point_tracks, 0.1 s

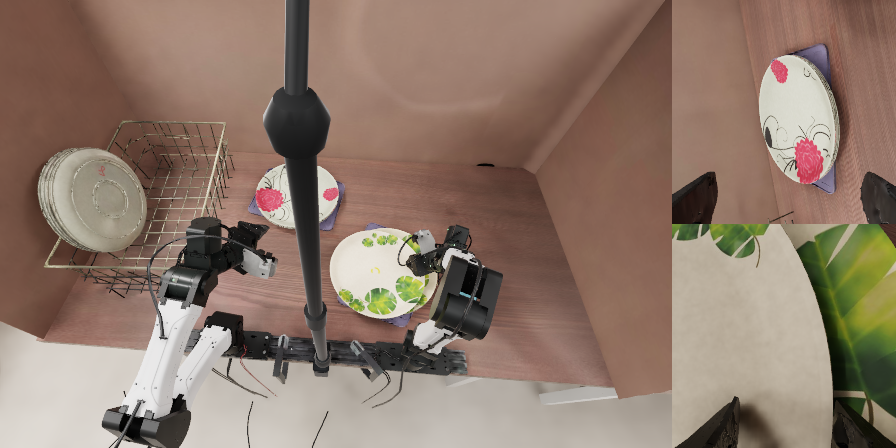R 255 122 1033, -30 10 95, 92 -25 32, 42. L -187 41 810, 47 -27 84, -25 87 42, 70. Camera 964, 2 -54 -84
0: (436.5, 262.1, 0.919)
1: (406.3, 264.3, 1.023)
2: (422.2, 258.9, 1.043)
10: (227.0, 256.8, 0.709)
11: (259.9, 254.8, 0.829)
12: (265.3, 224.6, 0.791)

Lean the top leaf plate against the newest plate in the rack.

0: (439.2, 257.3, 0.904)
1: (407.5, 260.0, 1.007)
2: (424.1, 254.2, 1.028)
10: (243.3, 263.9, 0.737)
11: (277.7, 266.3, 0.848)
12: (286.8, 240.5, 0.813)
